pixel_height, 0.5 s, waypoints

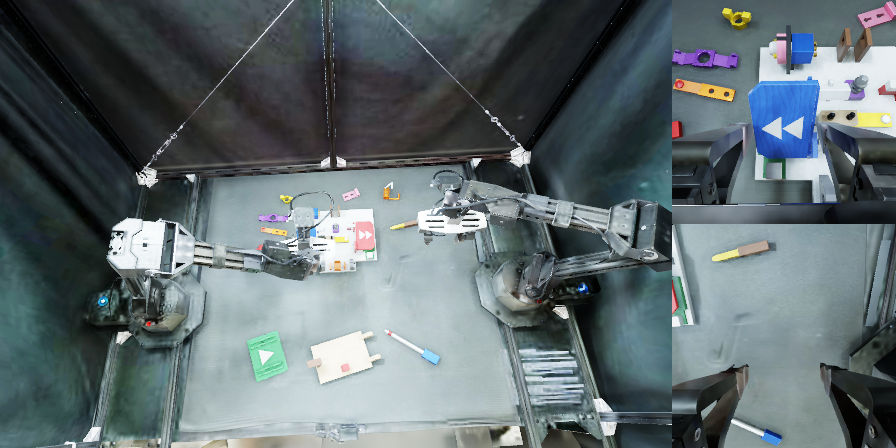R 247 884 377, 0 100 0, 100 0 1, 62. L -98 965 416, -4 76 65, 100 1 4, 52. Camera 1036, -2 90 43, 100 2 0

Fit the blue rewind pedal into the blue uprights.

R442241153500500500501 L308237076477499495494
